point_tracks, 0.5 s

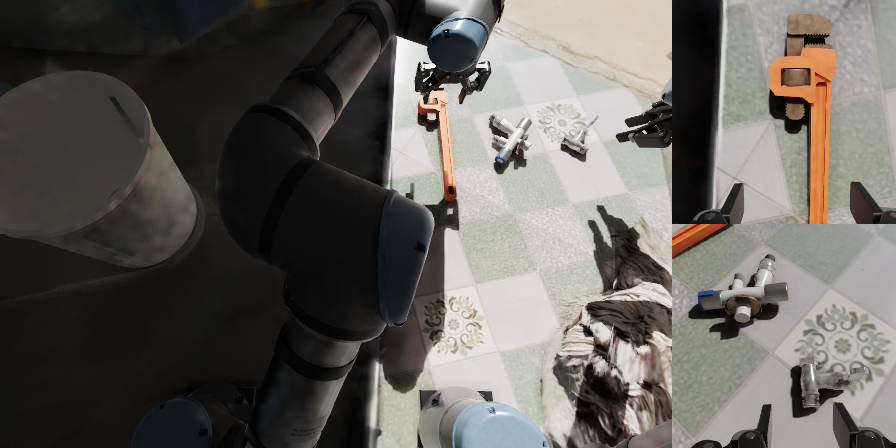R 613 -199 805, -38 3 93, 62 -73 28, 45. L 235 -273 843, 2 36 93, 100 0 -2, 75. Camera 828, -2 -36 -93
0: (699.1, 112.6, 0.694)
1: (621.0, 139.9, 0.796)
2: (633.7, 119.5, 0.814)
10: (458.1, 58.3, 0.731)
11: (464.4, 99.9, 0.842)
12: (421.2, 100.0, 0.843)

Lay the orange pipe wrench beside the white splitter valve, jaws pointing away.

0: (698.9, 112.7, 0.694)
1: (620.9, 139.8, 0.796)
2: (633.6, 119.6, 0.814)
10: (458.2, 58.0, 0.730)
11: (464.6, 99.8, 0.841)
12: (421.2, 99.9, 0.843)
